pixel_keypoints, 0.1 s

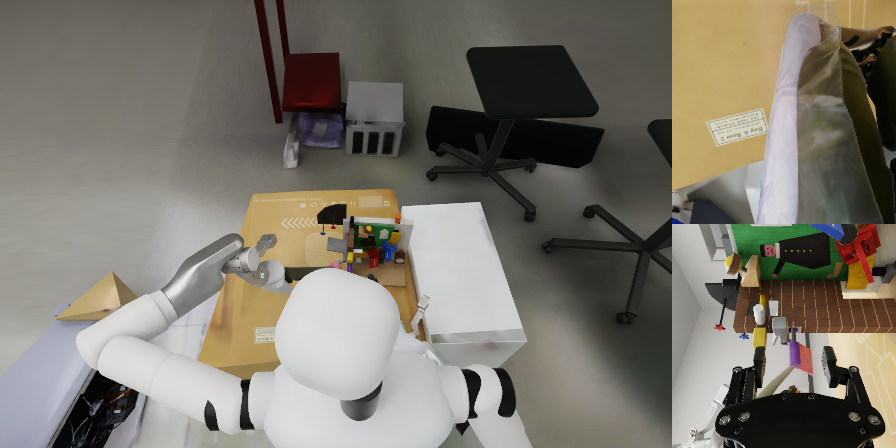R 106 179 1243, -39 -76 52, 1 56 83, 51. L -167 202 1218, 28 44 85, 96 -7 -29, 70. Camera 1250, -1 -56 -83

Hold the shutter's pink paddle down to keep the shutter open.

R559642500542581497540599503 L426582500458601500430602500
